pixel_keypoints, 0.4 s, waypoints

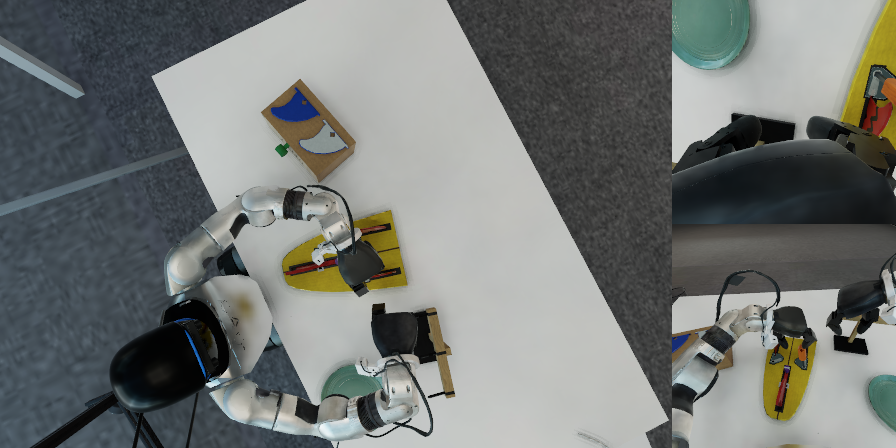R 106 230 848, -5 29 96, -29 -92 26, 35, tips -24 60 122, -25 110 123, -53 48 55. L 43 103 908, -9 20 98, 29 94 -17, 40, tips 27 56 122, 30 112 119, 58 47 55. Camera 1049, 0 -4 -100

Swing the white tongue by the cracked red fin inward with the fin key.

R561658500554678501545644499t500499500i500501500 L536561517532593511524553516t500501500
